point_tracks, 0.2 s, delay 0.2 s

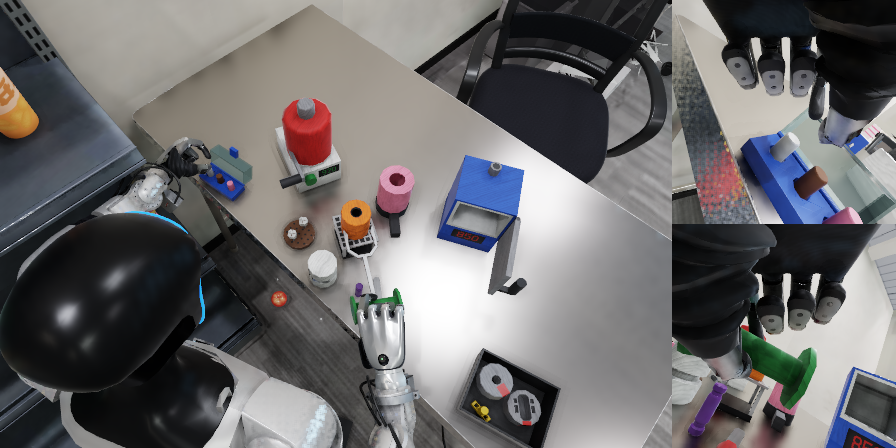R 64 136 714, -14 -34 93, 13 93 35, 20, tips 13 -88 135, 13 -122 134, 15 -88 86, 26 -92 78, 38 -100 70. L -261 -127 880, 84 6 53, -22 -87 45, 18, tips 7 88 129, 6 122 128, 11 95 81, 26 99 78, 41 102 69. Camera 781, 0 -45 -89
0: (394.1, 350.1, 0.603)
1: (373.4, 295.7, 0.707)
2: (375.8, 316.3, 0.721)
3: (0.013, -0.088, 0.135)
4: (0.013, -0.122, 0.134)
5: (0.015, -0.088, 0.086)
6: (0.026, -0.092, 0.078)
7: (0.038, -0.100, 0.070)
10: (145.3, 152.9, 0.816)
11: (207.8, 154.5, 0.889)
12: (209.4, 169.4, 0.872)
13: (0.007, 0.088, 0.129)
14: (0.006, 0.122, 0.128)
15: (0.011, 0.095, 0.081)
16: (0.026, 0.099, 0.078)
17: (0.041, 0.102, 0.069)

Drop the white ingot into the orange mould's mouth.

0: (394.0, 350.0, 0.603)
1: (373.9, 300.9, 0.711)
2: (375.1, 311.2, 0.718)
3: (0.013, -0.087, 0.136)
4: (0.013, -0.121, 0.134)
10: (143.5, 155.4, 0.822)
11: (205.5, 155.5, 0.896)
12: (207.4, 171.6, 0.877)
14: (0.007, 0.121, 0.128)
